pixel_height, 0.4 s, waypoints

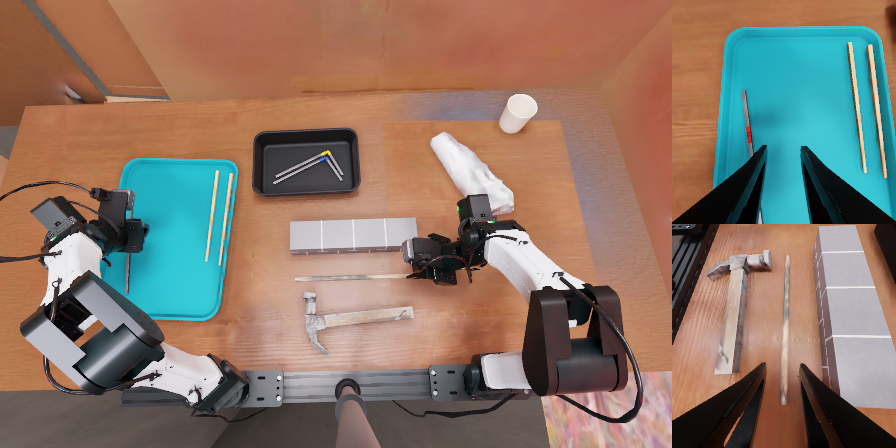R 155 843 211, -66 75 -4, -3 2 100, 34. L -461 820 301, 1 85 52, 100 1 -4, 34. Camera 913, -1 94 35, 100 1 0

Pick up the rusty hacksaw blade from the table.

R411270061500500500501 L125249060495485497501
